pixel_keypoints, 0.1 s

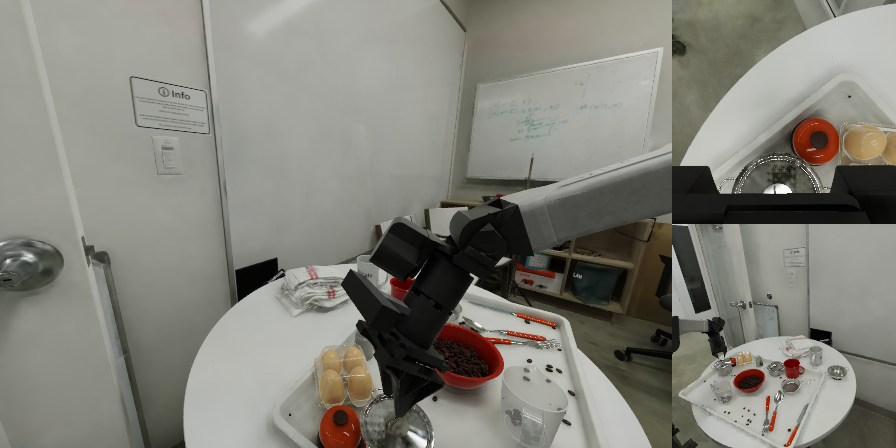R 83 238 342, -52 85 4, -30 -22 93, 29. Camera 426, 1 -97 -24

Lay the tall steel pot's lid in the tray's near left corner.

R607665499570798510554753498
